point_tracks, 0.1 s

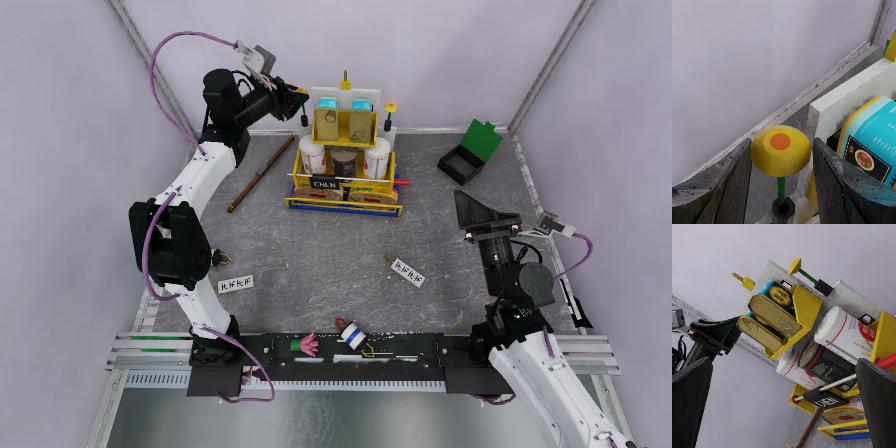R 264 -50 653, -12 -97 19, 47 11 87, 83. L -89 -314 759, 72 -63 29, 69 61 -40, 33. Camera 857, -3 -49 -87
0: (477.0, 257.7, 0.630)
1: (461.9, 194.7, 0.608)
2: (467.9, 203.6, 0.698)
10: (258.7, 118.9, 0.724)
11: (305.9, 97.2, 0.748)
12: (291.7, 87.3, 0.769)

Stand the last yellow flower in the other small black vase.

0: (477.0, 257.7, 0.630)
1: (461.8, 194.7, 0.607)
2: (467.9, 203.7, 0.698)
10: (258.6, 119.2, 0.724)
11: (301.6, 94.8, 0.755)
12: (296.3, 91.0, 0.763)
